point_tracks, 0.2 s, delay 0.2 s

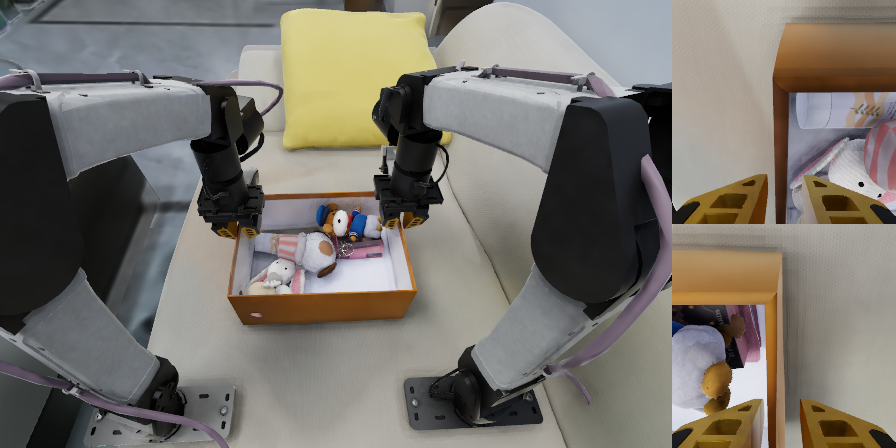R 114 -3 570, -1 64 76, 100 -3 4, 17. L -168 15 563, -1 66 75, 100 -4 5, 17. Camera 556, 2 -58 -81
0: (411.6, 171.2, 0.478)
1: (388.8, 222.6, 0.569)
2: (409.0, 222.0, 0.570)
10: (225.4, 180.9, 0.473)
11: (252.6, 231.7, 0.564)
12: (232.0, 232.5, 0.562)

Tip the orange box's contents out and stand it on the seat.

0: (410.9, 167.8, 0.483)
1: (388.4, 222.1, 0.569)
2: (409.0, 221.4, 0.571)
10: (227.1, 176.9, 0.476)
11: (253.5, 230.0, 0.564)
12: (232.3, 230.7, 0.562)
